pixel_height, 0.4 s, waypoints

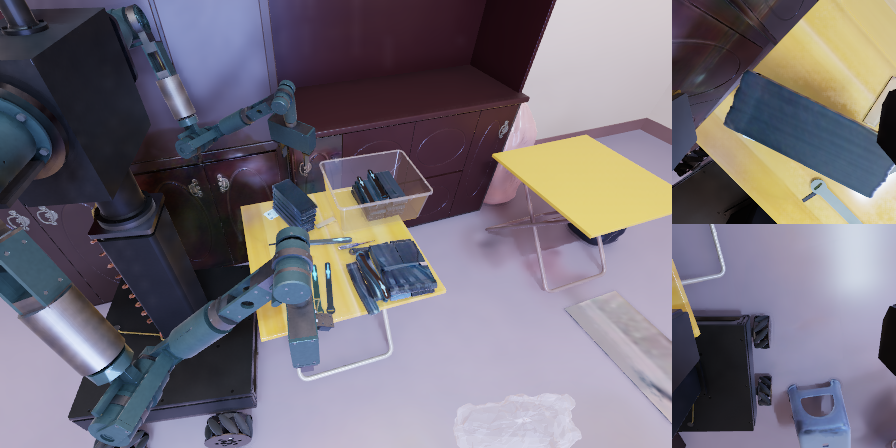R -58 625 318, 0 100 -1, 16 -1 -99, 80. L -142 676 1043, -1 97 25, 88 13 -45, 80. Camera 920, 0 69 72, 100 0 0

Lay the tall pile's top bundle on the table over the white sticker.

R305344295500500500500 L302176214520424493500
